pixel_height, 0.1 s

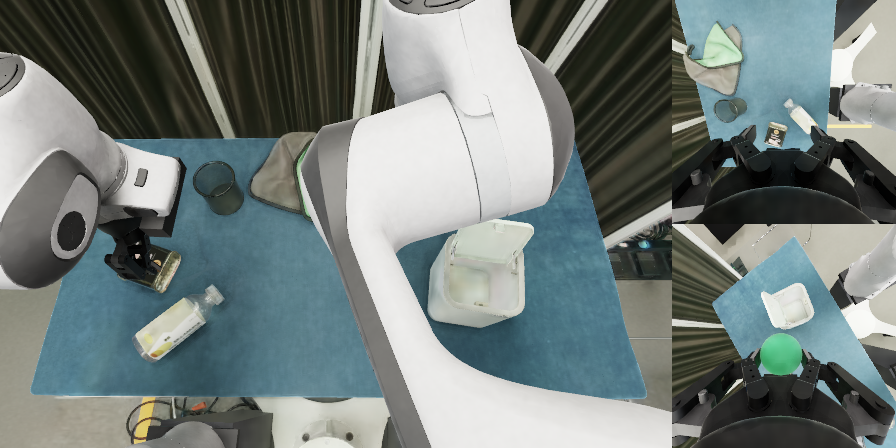R 148 486 262, 25 96 7, -52 20 -83, 61. L -260 554 214, 1 100 1, -5 1 -100, 85. Camera 869, 0 92 39, 100 0 0

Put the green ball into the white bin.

R488198404505549512460
